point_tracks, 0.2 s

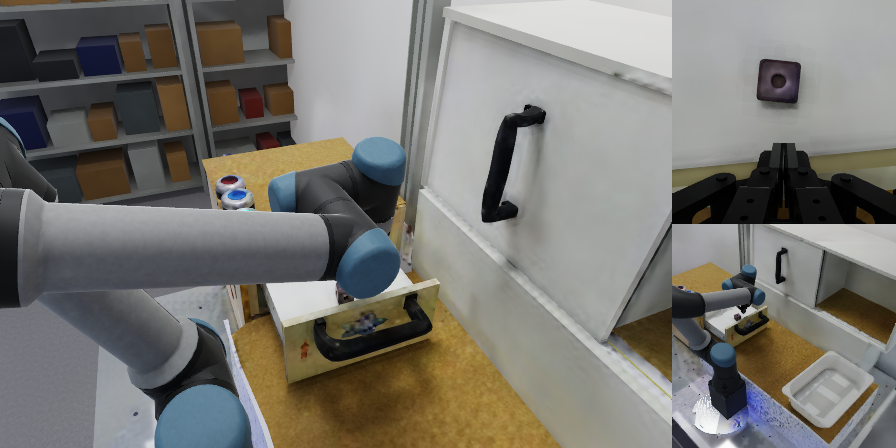R 40 105 826, -8 68 73, 96 -15 24, 1. Camera 768, 0 -82 -57
0: (365.5, 237.7, 0.739)
1: (352.1, 281.3, 0.824)
2: (362.9, 279.3, 0.829)

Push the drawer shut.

0: (372.8, 249.4, 0.717)
1: (356.4, 288.7, 0.807)
2: (366.6, 286.5, 0.813)
